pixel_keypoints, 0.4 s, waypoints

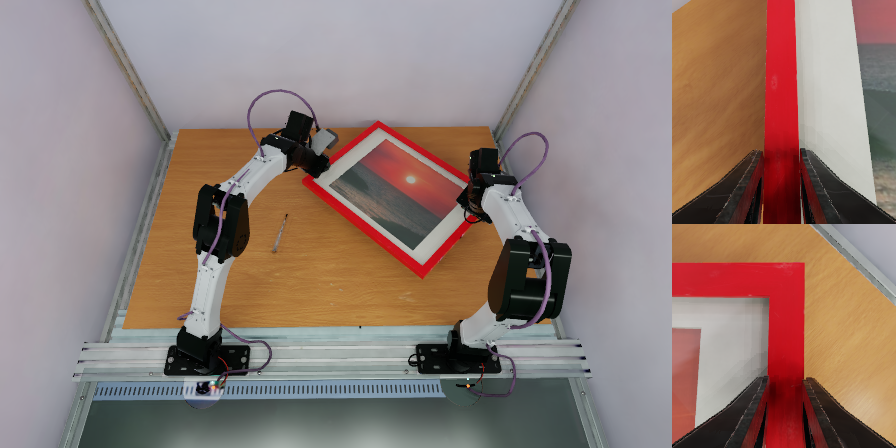R 389 -42 983, 36 14 92, 72 59 -37, 21. L -36 -176 1079, 46 2 89, 72 58 -38, 21. Camera 948, 1 -51 -86

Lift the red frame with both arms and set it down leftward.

R612453514612464508618471516 L440380503468395505463390498
